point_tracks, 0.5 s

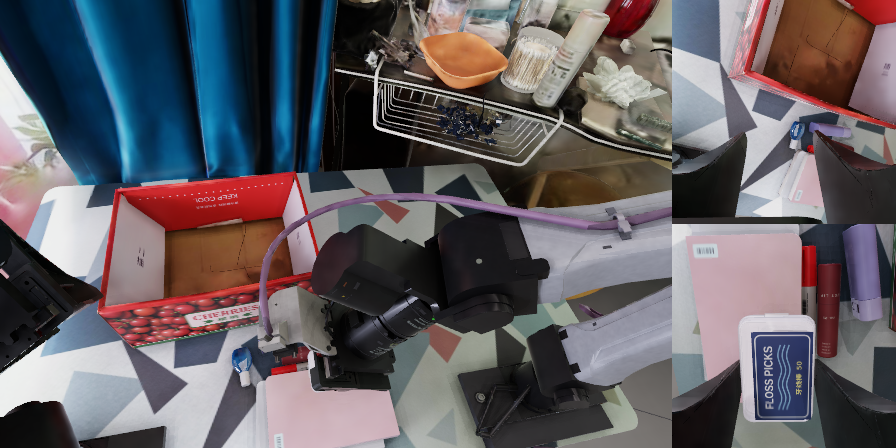R 3 180 462, -58 58 57, -17 -77 62, 51. L -262 81 349, -15 -11 98, 78 -63 5, 50. Camera 569, 10 -62 -78
0: (403.3, 325.7, 0.394)
1: (343.3, 394.7, 0.440)
2: (333.8, 338.4, 0.484)
10: (-47.8, 371.5, 0.231)
11: (93.1, 285.0, 0.351)
12: (34.0, 331.6, 0.347)

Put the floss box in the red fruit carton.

0: (343.8, 197.4, 0.397)
1: (282.9, 264.3, 0.450)
2: (280.1, 244.4, 0.468)
10: (44.8, 400.6, 0.254)
11: (155.1, 319.9, 0.374)
12: (103.8, 353.8, 0.373)
